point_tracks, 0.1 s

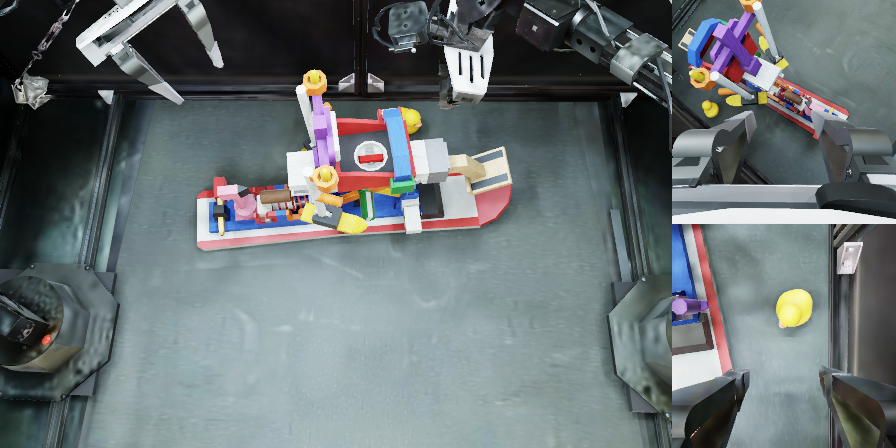R 161 -203 828, -18 32 93, 6 -94 33, 48. L -163 -169 649, 48 61 63, -79 61 0, 52. Camera 849, -4 -35 -94
0: (478.7, 36.4, 0.716)
1: (444.6, 107.1, 0.817)
2: (444.6, 68.0, 0.839)
10: (121.9, -11.1, 0.574)
11: (171.7, 98.2, 0.650)
12: (220.4, 60.1, 0.649)

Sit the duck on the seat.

0: (463.0, 37.1, 0.730)
1: (428.6, 106.0, 0.830)
2: (429.2, 67.7, 0.852)
10: (100.8, 10.3, 0.566)
11: (148.5, 112.4, 0.655)
12: (198.7, 76.7, 0.653)
